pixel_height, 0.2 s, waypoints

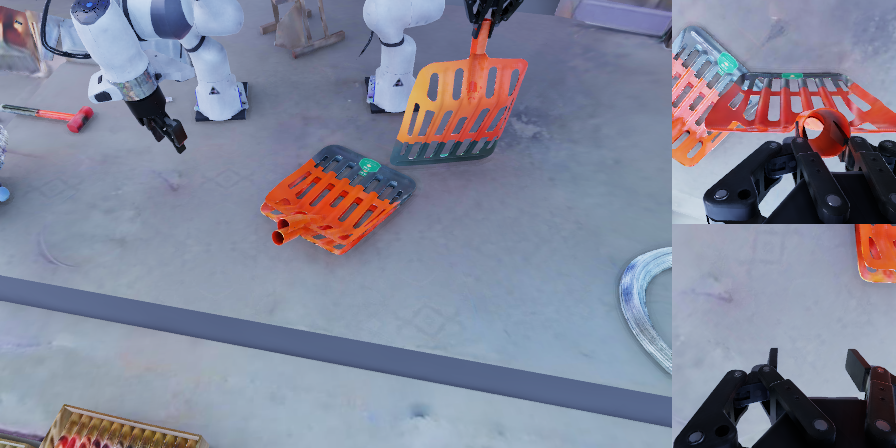R -378 706 808, 9 99 13, 82 0 -57, 66. L 346 552 1025, -5 100 5, 99 4 16, 29. Camera 1011, 0 78 63, 100 0 0

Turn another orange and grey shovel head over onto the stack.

R171143304501500499501 L482025475495501495472
